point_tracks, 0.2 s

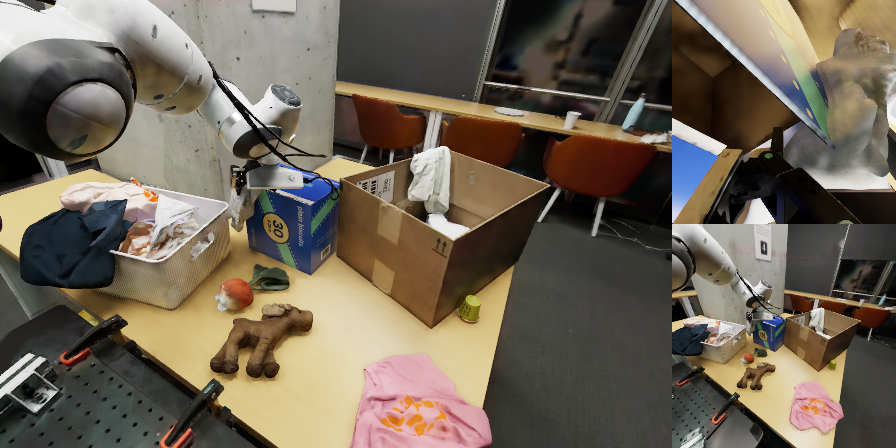R -238 -91 949, -40 50 76, -87 6 -49, 70. Camera 635, 5 -85 -53
0: (261.2, 164.4, 0.857)
1: (266.9, 191.4, 0.971)
2: (235.2, 191.8, 0.927)

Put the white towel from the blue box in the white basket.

0: (259.2, 151.3, 0.835)
1: (258.4, 180.5, 0.940)
2: (240.3, 180.4, 0.915)
